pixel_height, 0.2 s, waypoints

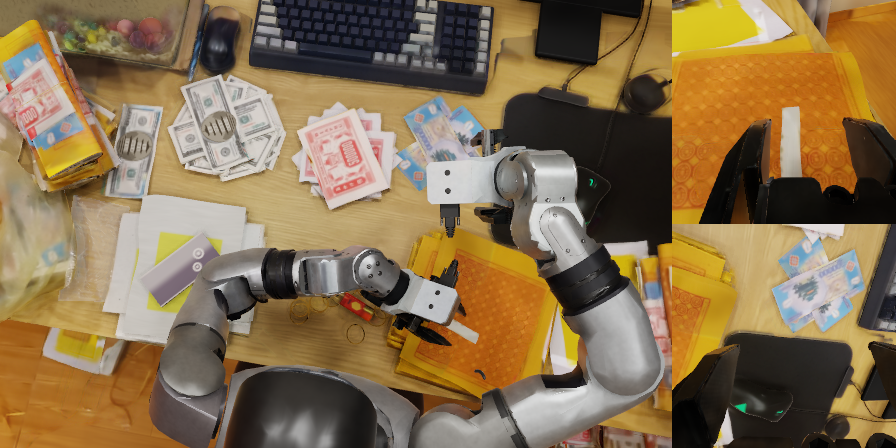R 177 741 215, -12 95 28, -6 -29 95, 75. L 162 872 37, 74 51 -43, -49 -3 -87, 41. Camera 944, 0 98 20, 100 0 0

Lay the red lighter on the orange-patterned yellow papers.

R479177204500500500501 L453323074500499500501
